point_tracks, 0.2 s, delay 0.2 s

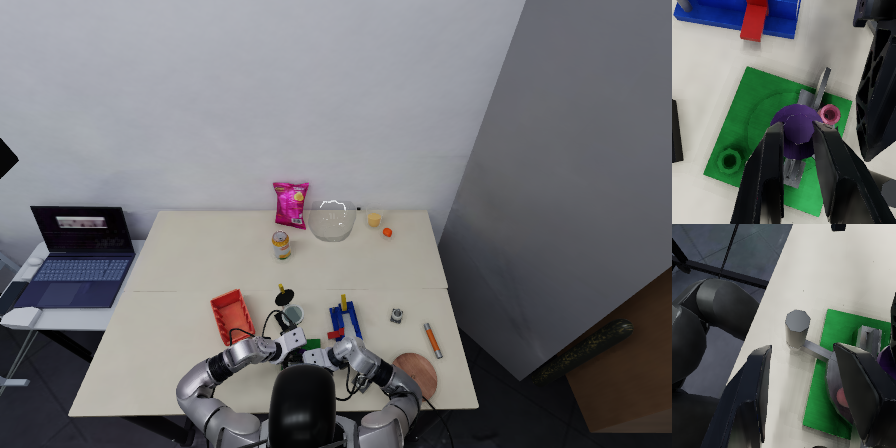R -85 435 945, -73 62 30, -33 -70 63, 39. L -104 383 984, 59 34 73, 38 69 -62, 17. Camera 1089, 2 -65 -76
0: (336.8, 355.6, 0.909)
1: (309.0, 387.2, 0.926)
2: (303.3, 366.7, 0.964)
10: (271.4, 350.8, 0.896)
11: (302.9, 359.2, 0.972)
12: (299.0, 347.7, 0.995)

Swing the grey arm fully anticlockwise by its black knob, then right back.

0: (336.8, 355.5, 0.910)
1: (309.1, 387.4, 0.926)
2: (303.2, 366.5, 0.964)
10: (272.4, 351.5, 0.906)
11: (302.4, 356.5, 0.989)
12: (300.3, 350.3, 1.002)
